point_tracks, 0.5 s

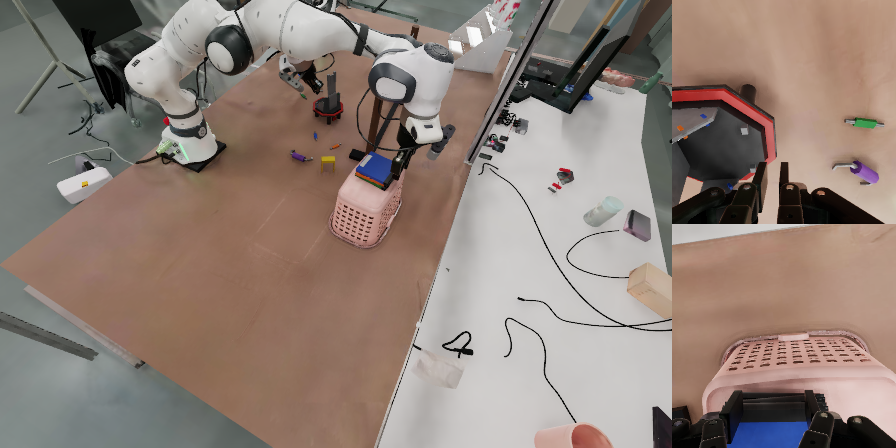R 194 -159 926, -6 58 81, -54 67 -51, 56. L -88 -591 1355, 23 20 95, -72 -62 31, 14. Camera 871, 6 -58 -81
0: (410.3, 139.5, 0.829)
1: (405.5, 164.2, 0.946)
2: (394.6, 178.9, 0.907)
10: (307.3, 71.9, 1.240)
11: (313.4, 88.4, 1.360)
12: (318.8, 92.1, 1.349)

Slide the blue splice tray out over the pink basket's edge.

0: (401.0, 141.8, 0.852)
1: (397.0, 165.4, 0.970)
2: (386.7, 180.1, 0.930)
10: (304.0, 63.7, 1.228)
11: (310.4, 81.0, 1.348)
12: (315.8, 84.7, 1.337)
